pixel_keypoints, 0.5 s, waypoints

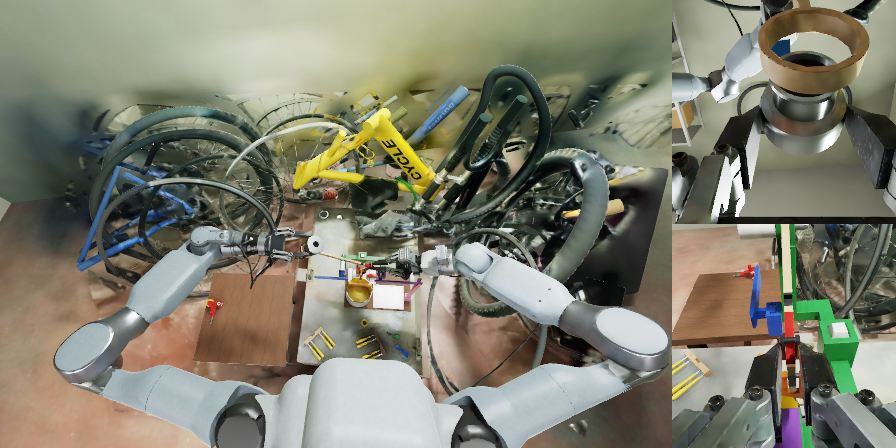R 115 134 981, -90 11 41, 9 -90 43, 12. L -67 59 864, 100 2 -4, 3 -91 41, 50. Camera 1187, -1 -46 -89

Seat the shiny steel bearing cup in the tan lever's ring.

R569556483533565498533557493 L434529500476524490475538510
